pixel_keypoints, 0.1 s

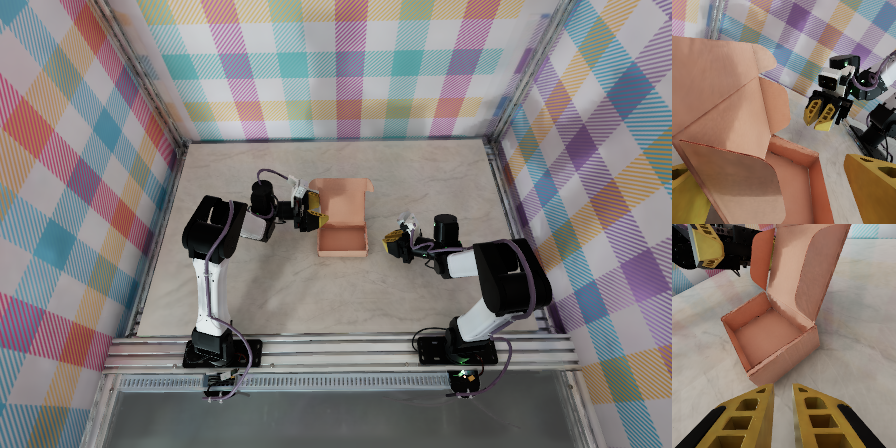R 150 48 1003, -82 -16 55, 53 -58 62, 11. L -35 -41 1010, 100 -2 6, 7 54 -84, 89. Camera 963, -1 -50 -86

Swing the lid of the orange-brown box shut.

R591527513549524490549515483 L447480500489495496488465504
